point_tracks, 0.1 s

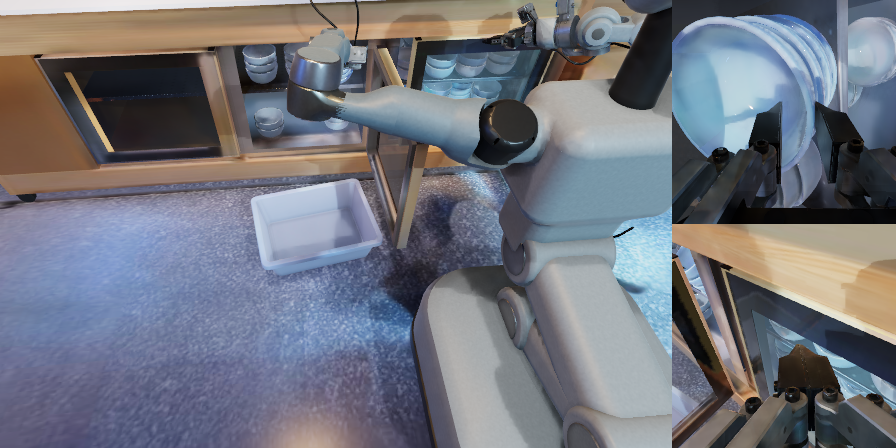R 445 -543 1192, -67 -21 71, 68 -57 47, 0. L 2 -517 1318, 4 -24 97, -3 97 24, 20. Camera 1198, 0 -64 -77
0: (526.4, 36.4, 1.107)
1: (483.9, 42.4, 1.188)
2: (487.3, 40.1, 1.197)
10: (335.3, 60.7, 1.202)
11: (336.5, 72.9, 1.323)
12: (336.9, 60.0, 1.314)

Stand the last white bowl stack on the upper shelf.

0: (526.4, 36.5, 1.107)
1: (483.9, 42.5, 1.188)
2: (487.3, 40.1, 1.197)
10: (336.2, 62.5, 1.207)
11: (337.5, 71.5, 1.328)
12: (337.9, 57.1, 1.313)
